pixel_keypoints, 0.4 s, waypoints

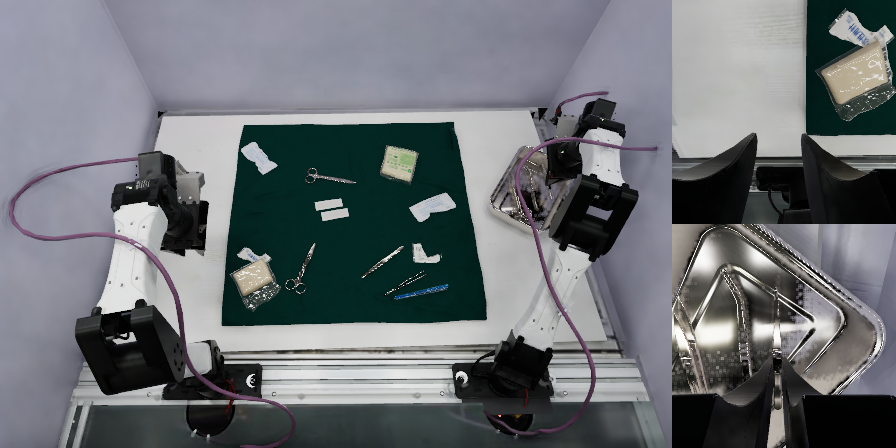R 560 -120 1124, 1 12 99, 100 -1 -1, 7. L -303 51 904, 0 23 97, 100 -1 0, 38. Camera 963, 0 -49 -87

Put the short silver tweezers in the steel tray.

R732423523700438520715438520 L336519500373536500343536500
